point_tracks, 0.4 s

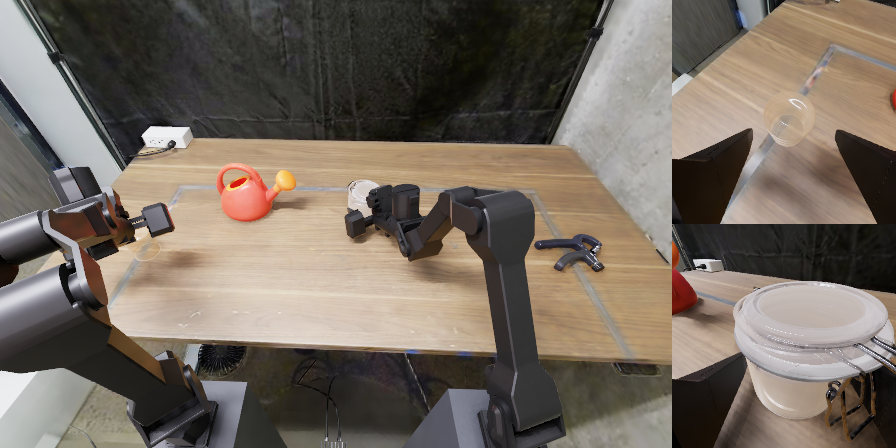R 76 -51 860, -47 -38 79, 87 -36 34, 85. L -442 21 686, -31 6 95, 88 -34 31, 76. Camera 612, 0 -69 -72
0: (391.2, 222.0, 0.765)
1: (347.4, 212.0, 0.842)
2: (380.1, 198.7, 0.878)
10: (110.8, 231.9, 0.573)
11: (154.2, 226.0, 0.701)
12: (105.9, 241.7, 0.671)

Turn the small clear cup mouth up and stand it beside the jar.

0: (400.5, 225.9, 0.734)
1: (354.4, 217.4, 0.814)
2: (388.1, 203.3, 0.850)
10: (120.0, 238.3, 0.615)
11: (156.5, 229.1, 0.742)
12: (114.4, 242.8, 0.714)
